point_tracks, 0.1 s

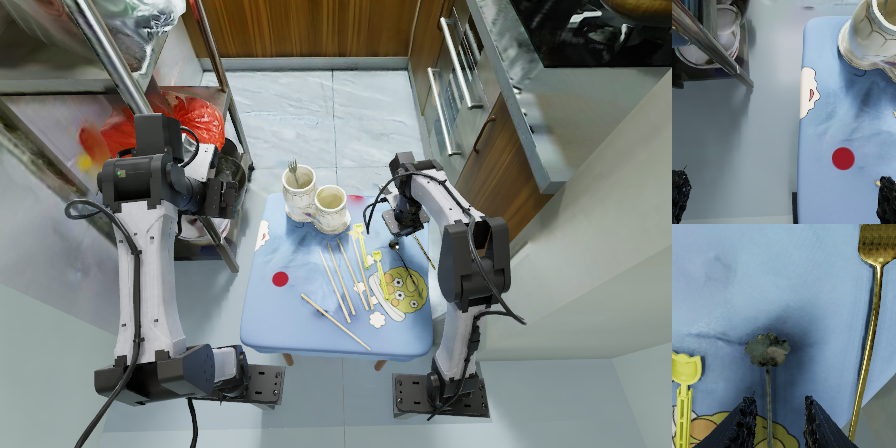R 171 27 932, 1 52 85, 93 -32 19, 26. L -246 -43 683, 1 5 100, 100 8 -1, 94. Camera 869, 2 -52 -85
0: (408.2, 208.9, 0.830)
1: (392.9, 237.1, 0.928)
2: (408.3, 231.5, 0.936)
10: (181.5, 193.4, 0.564)
11: (238.3, 203.9, 0.683)
12: (179.9, 199.3, 0.684)

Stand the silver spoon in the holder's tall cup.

0: (407.8, 216.3, 0.842)
1: (394.9, 248.5, 0.930)
2: (410.1, 243.0, 0.939)
10: (181.5, 193.4, 0.563)
11: (238.3, 203.9, 0.683)
12: (179.9, 199.4, 0.684)
